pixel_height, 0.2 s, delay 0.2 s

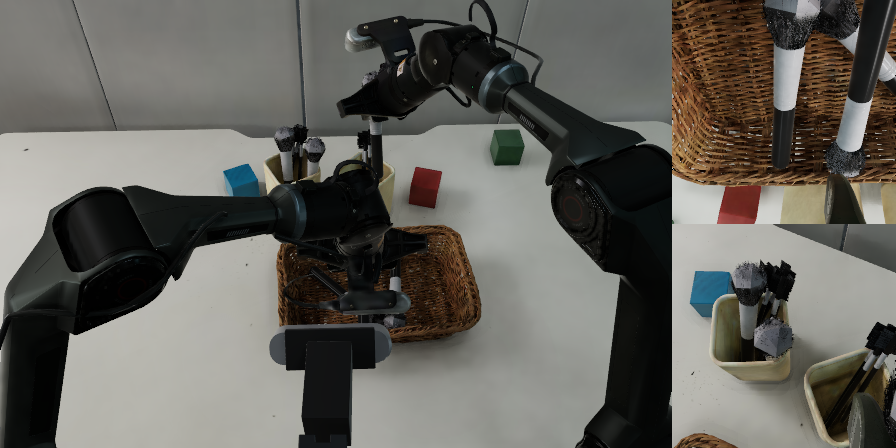R 55 570 726, -35 77 53, 88 8 47, 18. L 38 681 532, 7 91 40, -100 8 1, 40. Camera 834, 0 75 66, 100 0 0

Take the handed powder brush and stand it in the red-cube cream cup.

R379102237516504500482 L365286118486499509499
